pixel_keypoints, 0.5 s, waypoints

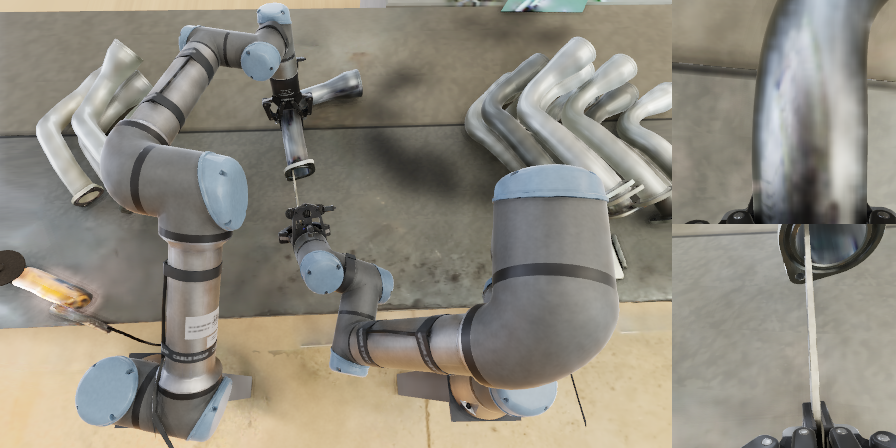R -93 2 967, -22 -30 93, 97 -15 18, 6. L -131 -291 1083, 4 61 79, 99 -15 6, 58. Camera 970, 2 -40 -91

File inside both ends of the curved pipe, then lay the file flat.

R468520468459498474467496471 L450299500462352499450355501
